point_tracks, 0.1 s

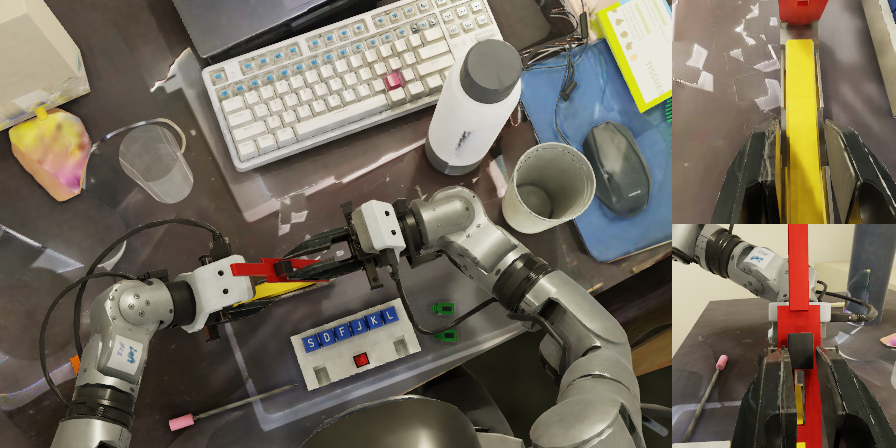R -42 42 868, -95 28 -11, -30 -93 20, 14. L -85 76 970, 75 -8 65, 28 94 -21, 25. Camera 984, 0 -20 -98
0: (404.7, 232.0, 0.881)
1: (300.1, 280.2, 0.864)
2: (290.7, 249.5, 0.871)
10: (171.0, 305.0, 0.892)
11: (267.5, 308.4, 0.965)
12: (257.1, 271.3, 0.975)

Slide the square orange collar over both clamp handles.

0: (404.5, 232.0, 0.881)
1: (298.0, 273.8, 0.866)
2: (292.4, 255.6, 0.870)
10: (145.4, 308.4, 0.862)
11: (247.2, 310.7, 0.936)
12: (236.6, 272.9, 0.945)
